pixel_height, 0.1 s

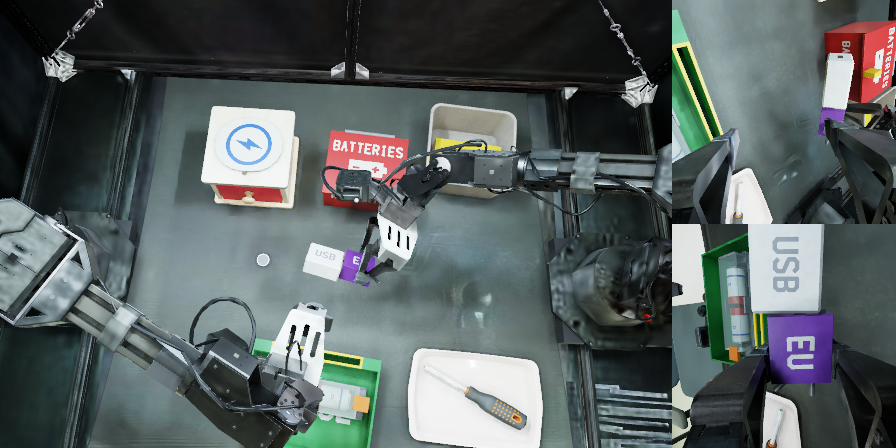R 51 786 179, -50 72 -47, 14 61 78, 42. L -28 740 75, 9 83 55, 24 -55 80, 66. Camera 923, 1 95 30, 100 -1 0

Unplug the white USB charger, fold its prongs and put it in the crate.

R359268149500499503488 L310311199523503501499
